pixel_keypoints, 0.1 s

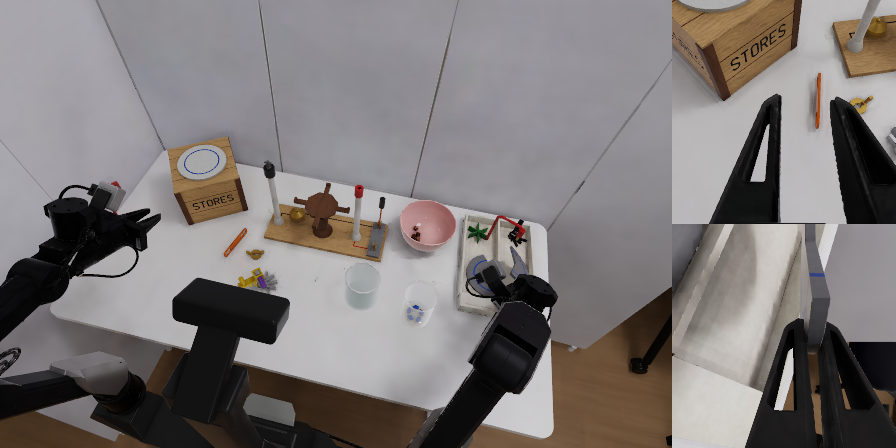R 428 135 982, 44 -34 83, 64 -53 -55, 6. L -382 -18 865, 37 -42 83, 91 33 -25, 28. Camera 965, 0 -59 -81

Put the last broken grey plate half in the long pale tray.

R679626501680589499686584503 L267526500326494499305481501
